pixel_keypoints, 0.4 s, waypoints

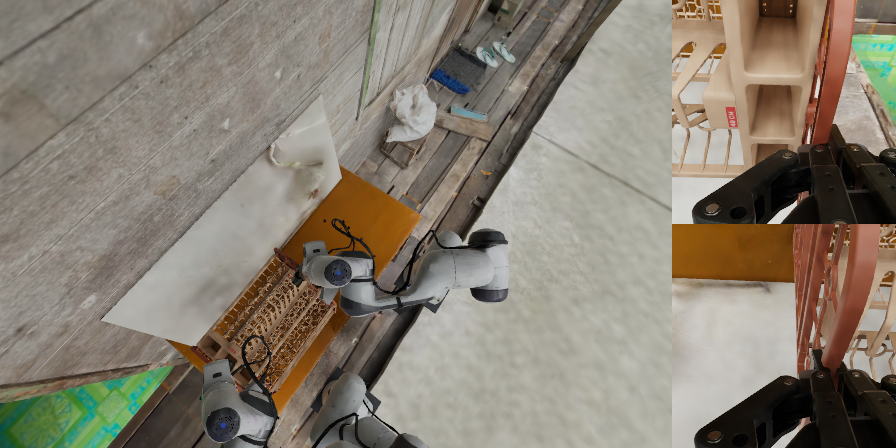R -127 155 1128, -39 9 92, -55 77 -31, 7. L -372 464 1002, -38 9 92, -56 77 -31, 6. Camera 1576, 0 -37 -93

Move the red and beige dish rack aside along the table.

R454605445446596450443601452 L356804440356777448360769445
